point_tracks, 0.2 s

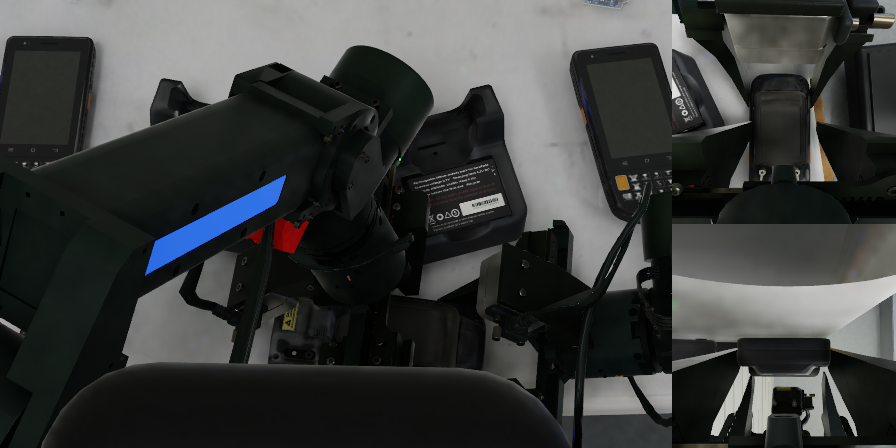R 81 87 912, -88 11 46, -15 86 -49, 68. L 47 72 889, 33 52 79, -13 85 -51, 66. Camera 849, 0 -50 -87
0: (617.9, 334.7, 0.858)
1: (457.2, 291.9, 0.934)
2: (444.5, 404.6, 0.891)
10: (348.6, 239.6, 0.794)
11: (397.9, 385.9, 0.867)
12: (411.0, 274.9, 0.911)

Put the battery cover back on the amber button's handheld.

0: (618.1, 334.5, 0.858)
1: (454.5, 316.7, 0.924)
2: (447.7, 377.6, 0.901)
10: (341.5, 220.3, 0.780)
11: (380.1, 371.7, 0.855)
12: (407.2, 259.4, 0.896)
